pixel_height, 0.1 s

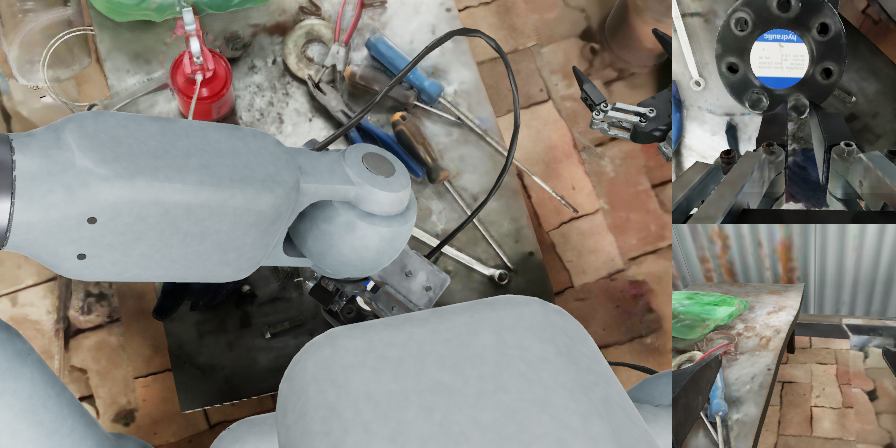R 306 842 422, -43 25 87, 90 0 44, 101. L 11 900 169, 0 100 0, -61 0 -79, 14. Camera 1072, 0 97 25, 100 0 0

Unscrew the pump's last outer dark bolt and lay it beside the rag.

L344282185500500500486
